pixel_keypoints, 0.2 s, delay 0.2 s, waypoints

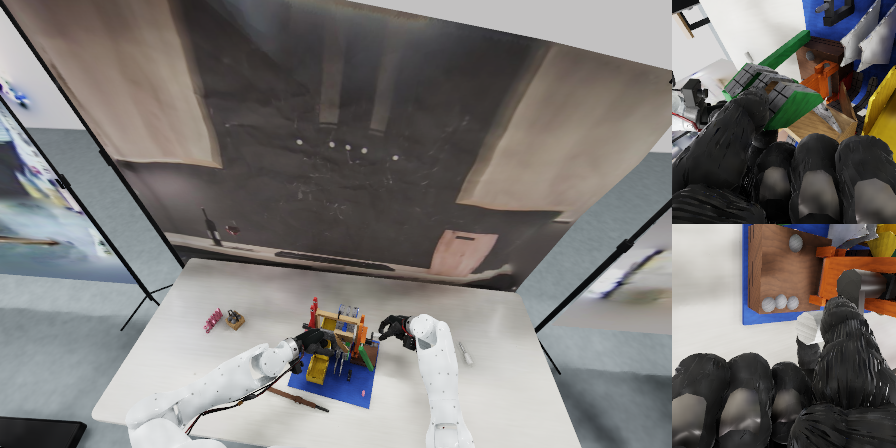R 165 421 1189, -90 41 16, -19 -4 -98, 15, tips 0 -126 181, -6 -160 180, -4 -125 121, 9 -127 111, 20 -126 101. L -3 436 1089, 94 34 -9, 22 -36 91, 0, tips 12 134 178, 3 155 177, 1 125 124, 13 124 111, 23 124 101. Camera 1274, 1 -71 -71

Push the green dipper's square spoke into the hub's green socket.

R573650501544666494543668507t500500500i499499501l500500500 L468667505500685501500688509t500500500i500500500m500500500l500500500
